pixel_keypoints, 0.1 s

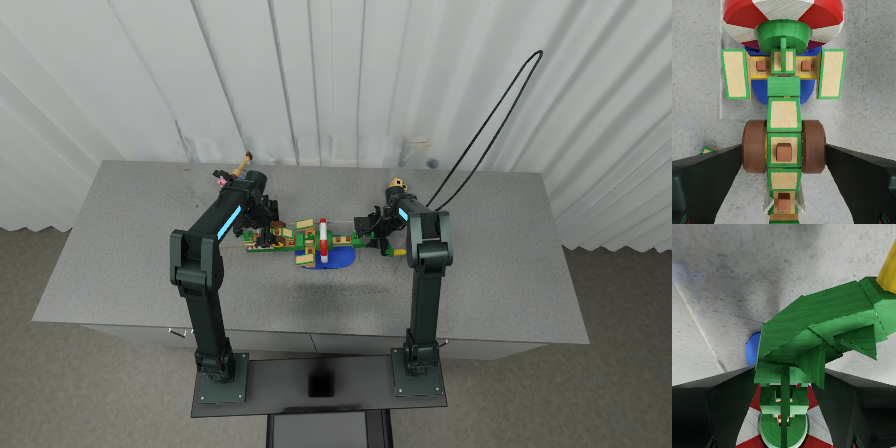R 105 52 1151, -49 43 76, 4 88 -47, 44. L -185 23 1068, 27 44 86, 4 88 -47, 71. Camera 1137, -1 -46 -89

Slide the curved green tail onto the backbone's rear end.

R552500501529514497530532505 L423484500440528503442495497
